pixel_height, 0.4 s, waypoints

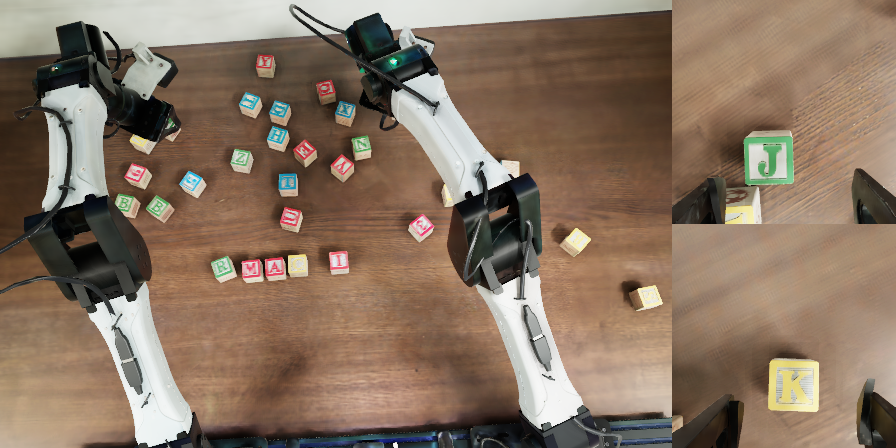R 85 834 525, 19 88 44, 92 -1 -38, 59. L -336 832 496, 19 92 34, 89 -1 -46, 61. Camera 902, -3 94 34, 100 4 0

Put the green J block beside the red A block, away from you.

R404099068501501499499 L161118065500500500499
